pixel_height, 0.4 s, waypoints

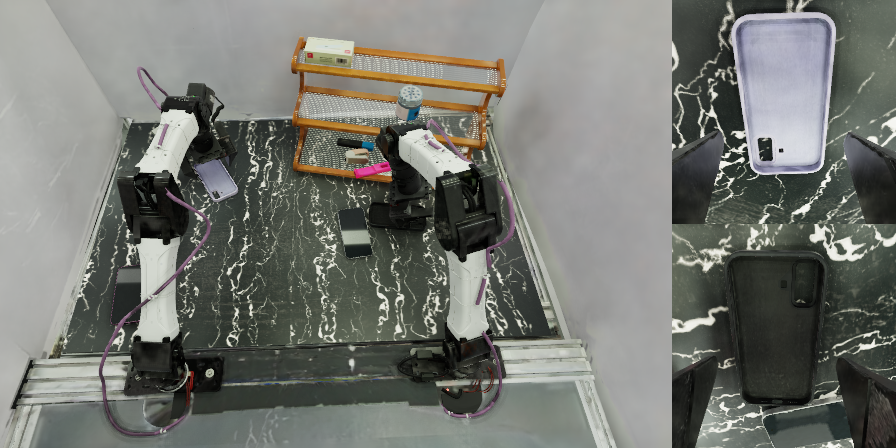R 182 846 560, 35 94 -5, -10 -1 -100, 91. L -327 841 684, -20 94 29, 85 2 53, 91. Camera 898, 1 86 52, 100 -1 0

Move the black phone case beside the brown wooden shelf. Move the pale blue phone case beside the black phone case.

R401215018500500500500 L214175019502499501500
